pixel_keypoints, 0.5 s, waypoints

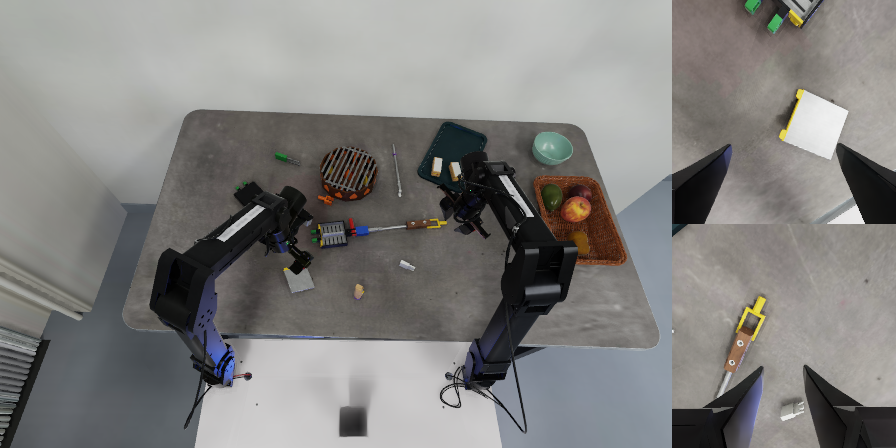R 309 -1 1001, -8 40 91, 56 78 -29, 33. L -128 85 971, 3 47 88, 73 59 -34, 86. Camera 979, 2 -49 -87

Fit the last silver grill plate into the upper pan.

R636469489608485491624511492 L460532514470592502451539514
